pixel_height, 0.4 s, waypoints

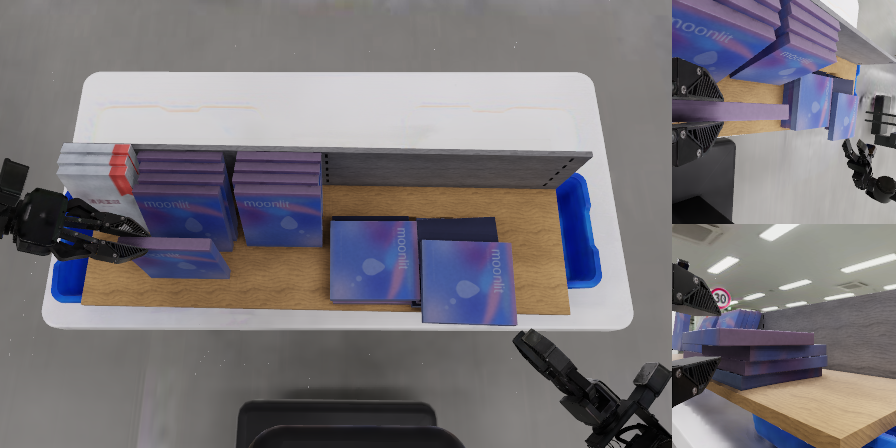R 314 843 66, -68 -1 73, 0 100 1, 38. L -306 732 201, 82 57 -8, -2 -11 -99, 18. Camera 1002, 0 95 30, 100 0 0

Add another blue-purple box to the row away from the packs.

R504316160500500500499 L140244271500500500482
